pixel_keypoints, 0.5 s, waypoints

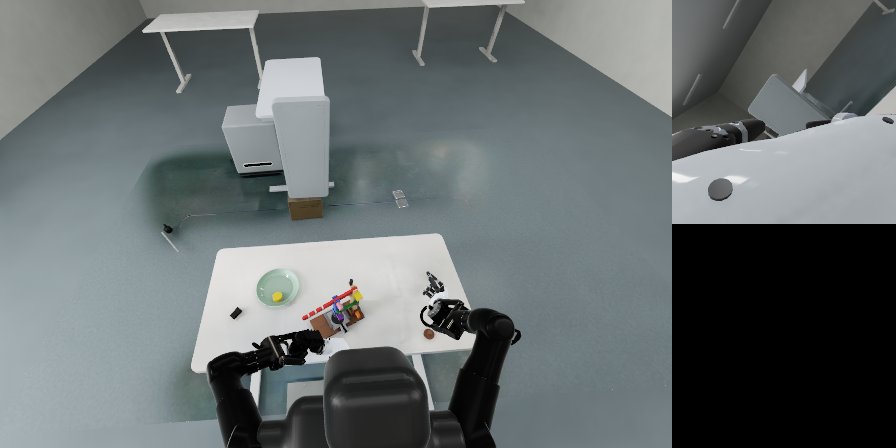R 378 201 1168, -10 -84 53, 59 38 71, 30, tips -27 116 186, -32 170 207, -38 125 157, -59 130 148, -79 136 140. L 27 548 1089, 15 95 28, 85 -27 45, 54, tips 9 104 197, 10 191 202, 23 127 151, 45 133 146, 66 138 140. Camera 1238, -2 -65 -76

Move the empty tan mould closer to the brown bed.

R602618500590572496596577504t500501500i500500500l500500500 L523648541536674546532682566t500500500i500500500
